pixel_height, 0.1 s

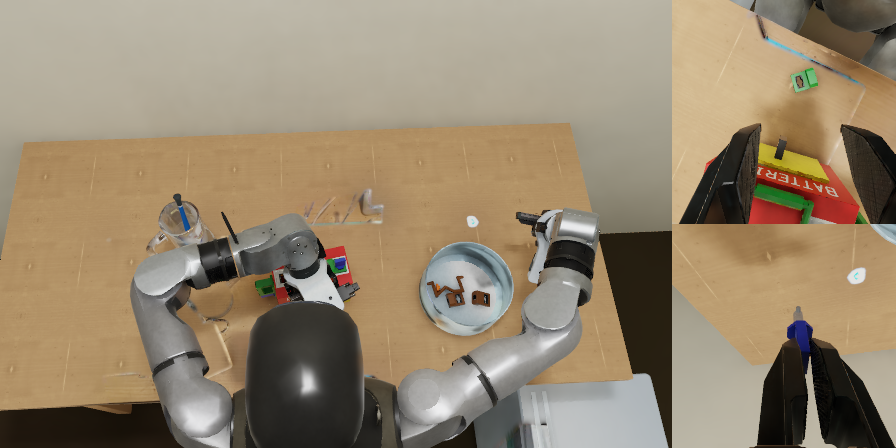R 364 895 370, 8 91 40, -98 -1 21, 6. L -15 889 220, 23 89 -40, -88 2 -47, 47. Camera 1046, 1 92 39, 100 -1 0

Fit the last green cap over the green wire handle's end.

R540230152500500500494 L323322149505543500501
